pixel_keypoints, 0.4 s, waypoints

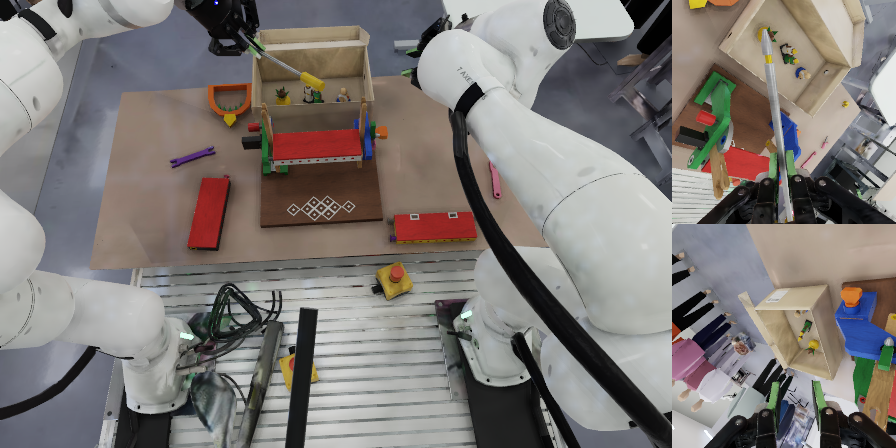R 157 -333 830, -41 -20 89, -21 97 12, 36. L -164 -360 822, 44 22 87, 56 -83 -7, 7. Camera 939, -1 -43 -90

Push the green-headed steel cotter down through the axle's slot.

R613246500578243500572279500 L441211594475244583472257583
